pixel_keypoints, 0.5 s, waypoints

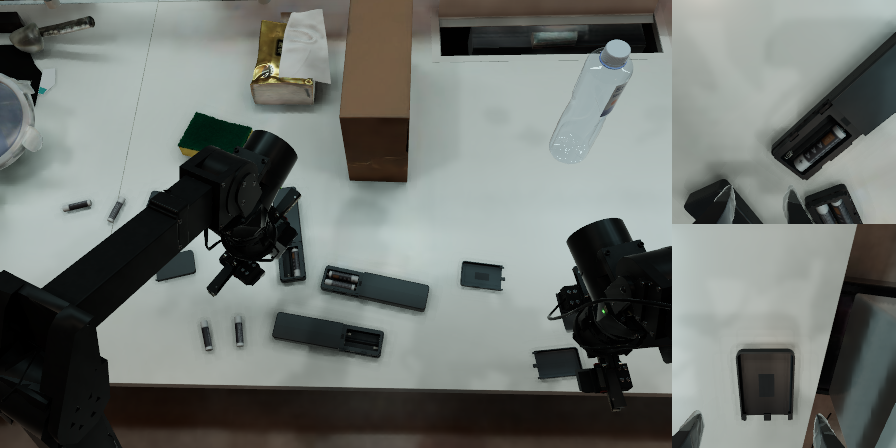R 305 160 798, 6 44 89, 8 89 -45, 55. L -94 54 861, 7 40 91, 63 -73 27, 22. Camera 864, -6 -43 -90

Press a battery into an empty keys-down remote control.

R771646500733649499747730501 L288497508342534503309538521
